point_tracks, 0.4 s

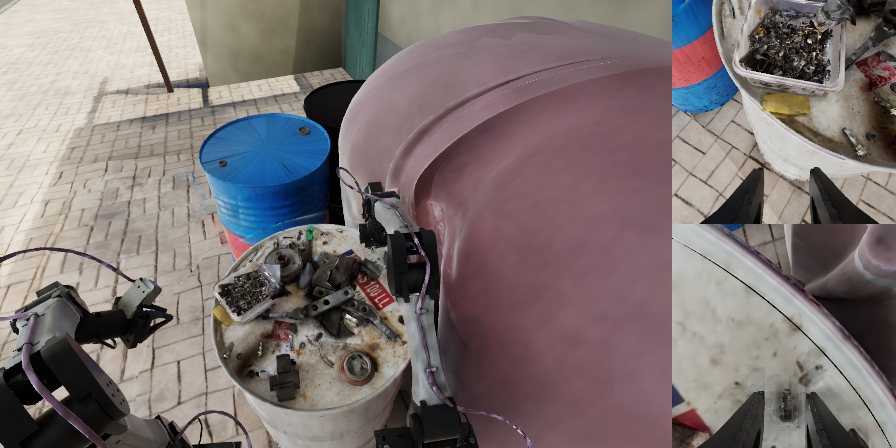R 120 70 1057, -1 52 86, 100 -5 4, 20. L -394 208 744, 51 7 86, 77 41 -49, 23. Camera 834, -2 -70 -72
0: (377.3, 226.7, 0.954)
1: (366.8, 245.8, 1.056)
2: (378.9, 245.1, 1.058)
10: (104.8, 325.3, 0.641)
11: (168.5, 320.5, 0.733)
12: (158.9, 310.2, 0.754)

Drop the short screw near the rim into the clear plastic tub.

0: (377.0, 229.7, 0.960)
1: (366.5, 249.8, 1.059)
2: (378.9, 249.1, 1.061)
10: (104.8, 325.3, 0.641)
11: (168.3, 320.4, 0.733)
12: (159.0, 310.4, 0.754)
